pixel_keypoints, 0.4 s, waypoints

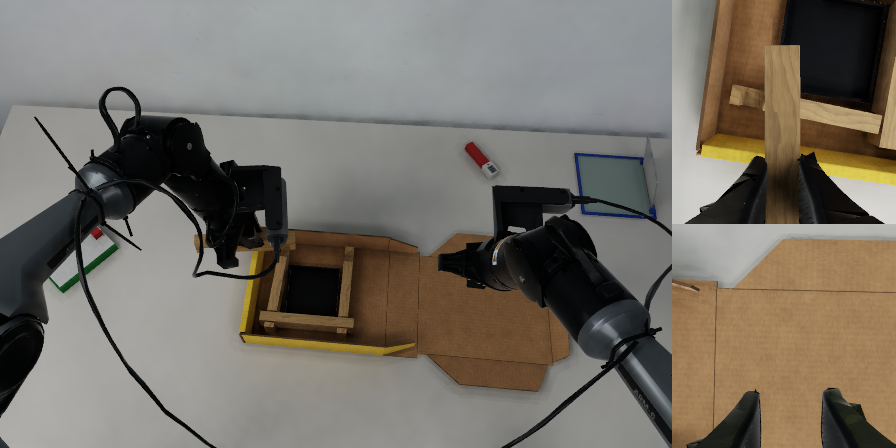R 193 56 731, 0 12 99, 100 4 -1, 25. L -113 16 769, 29 44 85, 7 87 -48, 14. Camera 821, 0 -46 -89

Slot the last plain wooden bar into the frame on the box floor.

R677557500629563500668565500 L383457467429534473430514465
